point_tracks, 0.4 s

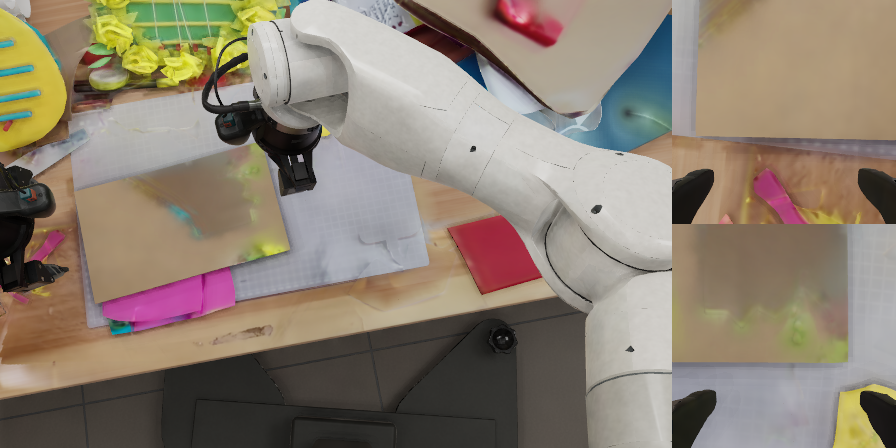R -68 -85 879, -19 29 94, -28 -93 23, 82. L -352 15 858, 21 17 96, 28 93 -23, 82. Camera 893, -1 -23 -97
0: (295.6, 115.5, 0.766)
1: (293.0, 194.2, 0.867)
2: (271.9, 120.1, 0.891)
10: (-18.6, 219.3, 0.742)
11: (57.8, 276.0, 0.846)
12: (42.1, 197.9, 0.869)

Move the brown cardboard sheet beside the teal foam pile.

0: (294.5, 120.9, 0.777)
1: (288.4, 186.0, 0.882)
2: (274.9, 135.7, 0.898)
10: (-10.3, 221.4, 0.753)
11: (63.2, 272.2, 0.858)
12: (49.4, 204.6, 0.878)
